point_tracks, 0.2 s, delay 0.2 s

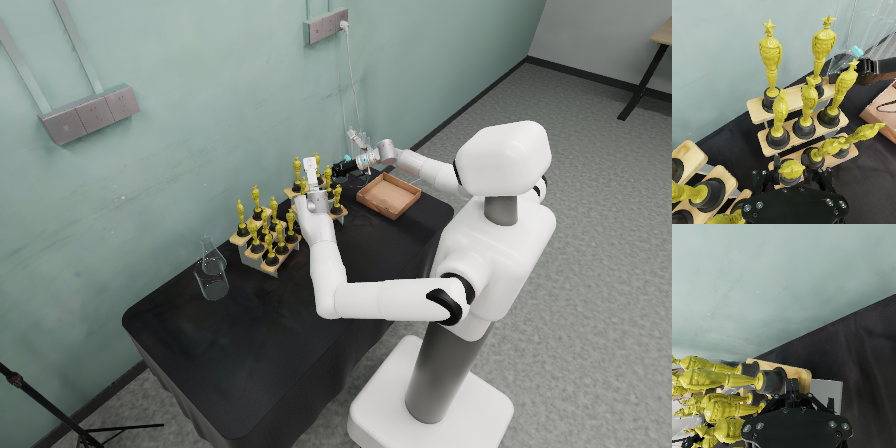R -33 -198 1596, -90 28 34, 41 23 89, 0. L -95 -79 1439, -17 -9 98, 98 -15 15, 28. Camera 1115, 0 -72 -69
0: (355.1, 164.8, 1.555)
1: (326.7, 173.9, 1.587)
2: (328.9, 175.5, 1.605)
10: (313.6, 203.5, 1.321)
11: (316.4, 201.1, 1.443)
12: (303.3, 203.0, 1.435)

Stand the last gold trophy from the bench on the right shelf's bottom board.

0: (355.3, 165.5, 1.557)
1: (327.1, 174.8, 1.589)
2: (329.3, 176.4, 1.607)
10: (313.4, 204.4, 1.329)
11: (312.4, 202.5, 1.448)
12: (306.9, 203.3, 1.445)
